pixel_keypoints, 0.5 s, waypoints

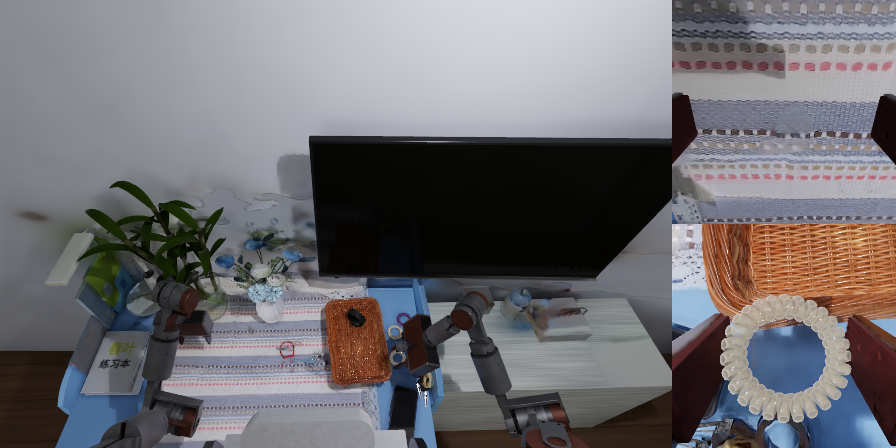R 191 418 1117, -46 59 66, -1 -75 66, 51. L -467 385 1187, 1 68 74, 100 -1 0, 84. Camera 1222, -1 -67 -75

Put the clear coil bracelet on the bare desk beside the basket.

R592693545569727542566699536 L349647500
